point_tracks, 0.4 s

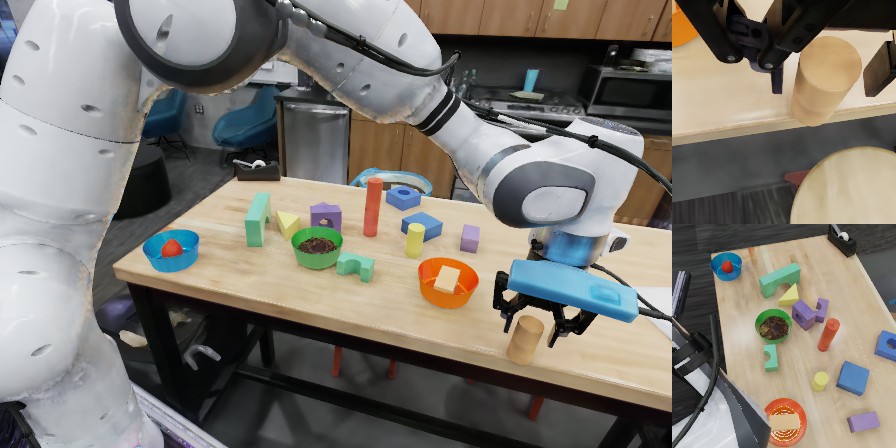R 315 179 597, -2 87 50, 89 24 -39, 62. Camera 505, 2 -86 -50
0: (551.1, 275.1, 0.538)
1: (501.7, 324.8, 0.613)
2: (556.4, 342.7, 0.582)

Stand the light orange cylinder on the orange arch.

0: (550.9, 274.5, 0.535)
1: (501.0, 324.2, 0.611)
2: (556.2, 342.3, 0.579)
